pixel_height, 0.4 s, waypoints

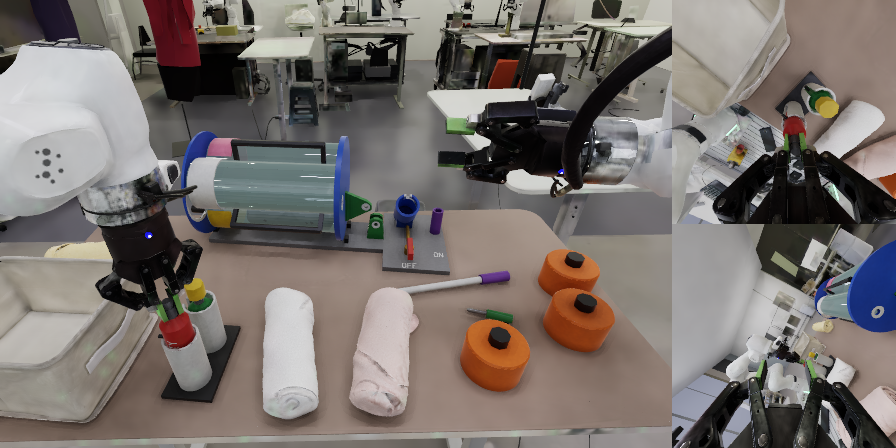R 152 208 500, -98 0 18, 8 90 44, 65. L -247 399 375, 0 100 -1, 72 1 70, 17. Camera 568, -1 57 82, 100 2 0

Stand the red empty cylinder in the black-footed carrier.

R447143360500500500501 L173320144500500500483
